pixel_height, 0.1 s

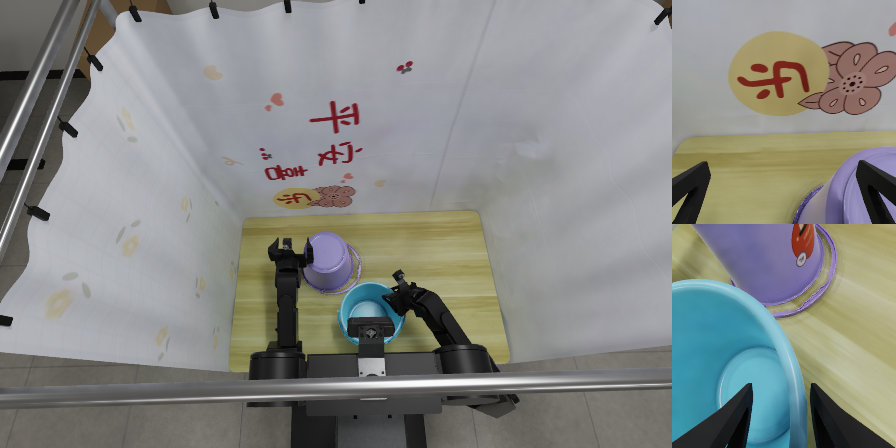R 154 1179 270, -58 74 36, 73 26 63, 39. L -170 1126 443, 0 35 94, 100 0 0, 100. Camera 1345, -2 91 41, 100 2 0

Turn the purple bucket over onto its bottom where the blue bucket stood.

R389295168501499500501 L293241219500500500499
